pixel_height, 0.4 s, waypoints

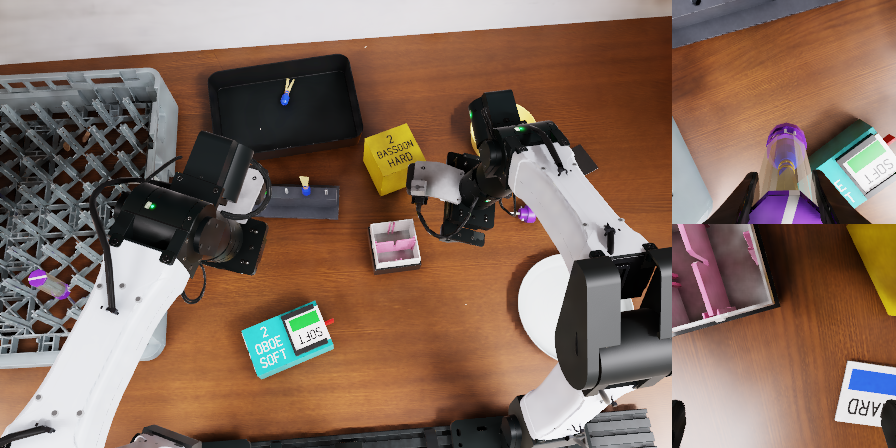R 168 823 341, -26 96 7, 13 -4 99, 92. L -141 707 245, 6 97 25, 96 1 -27, 26. Camera 915, -1 93 36, 100 1 0

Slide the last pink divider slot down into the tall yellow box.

R522205084505557520501 L238244208500500500474
